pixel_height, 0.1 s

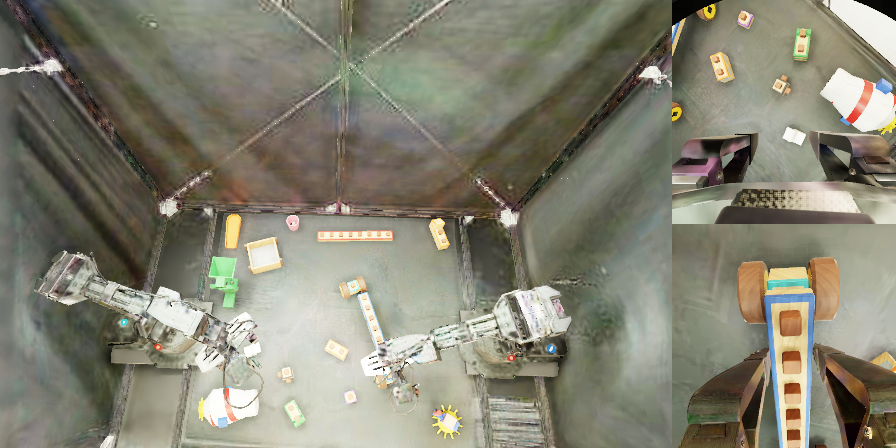R 161 1171 142, 5 100 -1, -95 4 -30, 31. L -207 1016 150, 29 95 -10, -73 15 -67, 51. Camera 1244, 1 90 44, 100 -2 0

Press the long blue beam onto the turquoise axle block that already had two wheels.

R387362071500500500469 L245350229500500500501
